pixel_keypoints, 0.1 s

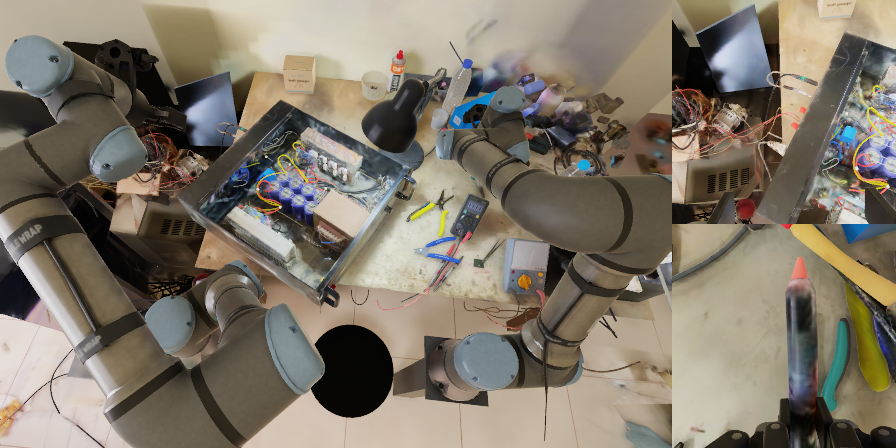R 454 -210 1167, 8 32 94, 97 -26 0, 21. L -376 -216 762, 2 -4 100, 99 12 -2, 88. Camera 1011, 2 -47 -88

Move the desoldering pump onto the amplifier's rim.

R655380442640413448646411447
